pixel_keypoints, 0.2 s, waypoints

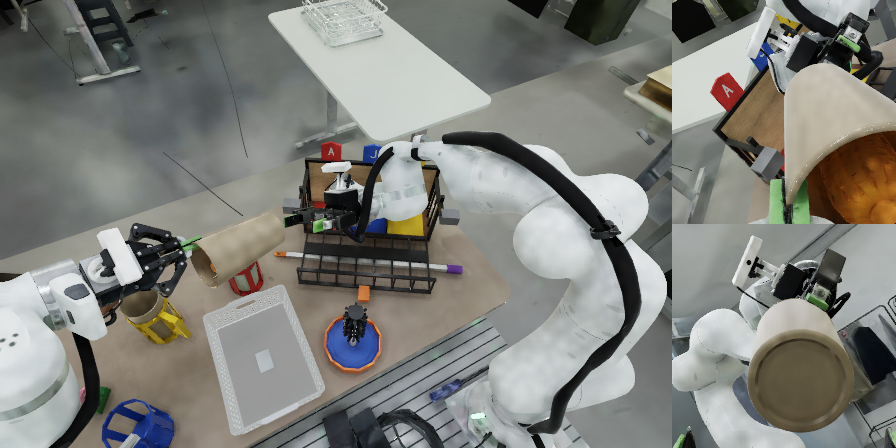R -79 3 767, -70 22 -68, -71 -11 69, 83. L -243 34 640, 69 -34 64, 50 86 -8, 4. Camera 943, 0 -60 -80

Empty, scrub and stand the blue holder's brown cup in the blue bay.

R502484500 L292576513366537507362523506
